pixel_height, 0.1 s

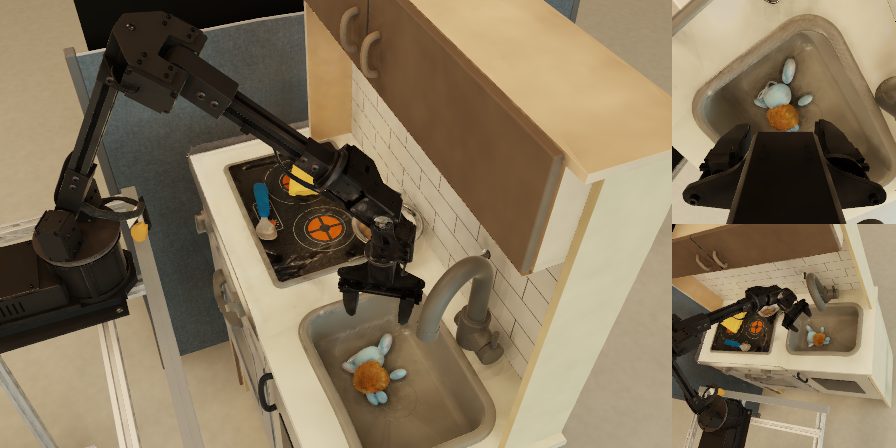R 50 644 502, 1 100 1, 98 -1 -21, 55. Camera 775, 0 71 71, 100 0 0

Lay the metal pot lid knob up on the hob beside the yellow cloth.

R381280136499501500501
